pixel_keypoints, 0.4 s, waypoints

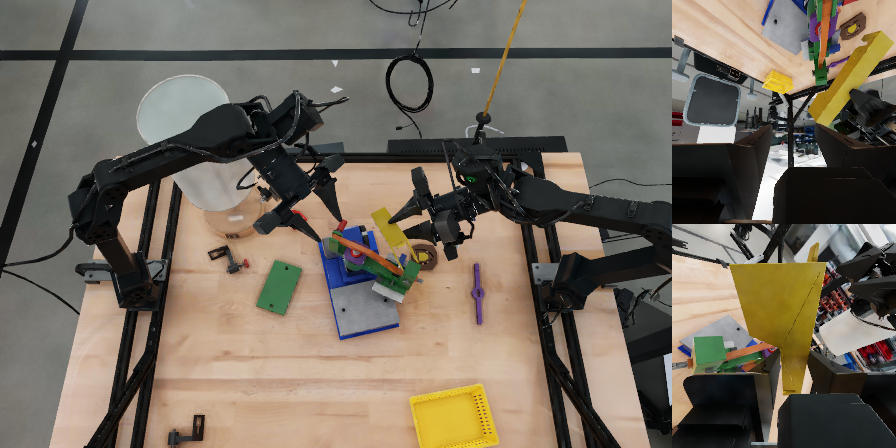R 116 7 881, -89 34 30, -44 -81 -39, 28. L -15 5 790, 61 74 28, 68 -67 30, 45. Camera 1049, -1 -40 -92

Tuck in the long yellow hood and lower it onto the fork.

R605480486546526451543515457 L446423500505484501477526499
